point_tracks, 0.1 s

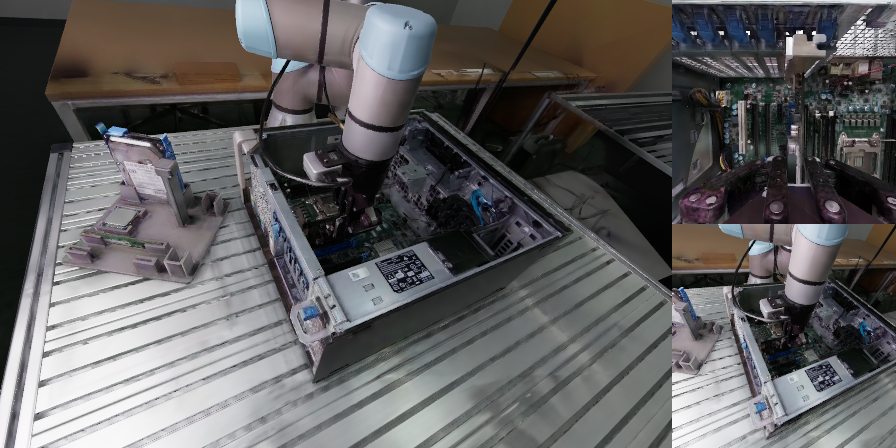R 19 8 517, -15 67 73, -44 -71 55, 17. Camera 470, 15 -67 -73
0: (360.4, 176.0, 0.430)
1: (351.3, 235.6, 0.507)
2: (341.9, 221.1, 0.527)

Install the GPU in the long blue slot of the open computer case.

0: (355.2, 183.4, 0.436)
1: (344.8, 237.6, 0.518)
2: (339.8, 229.8, 0.530)
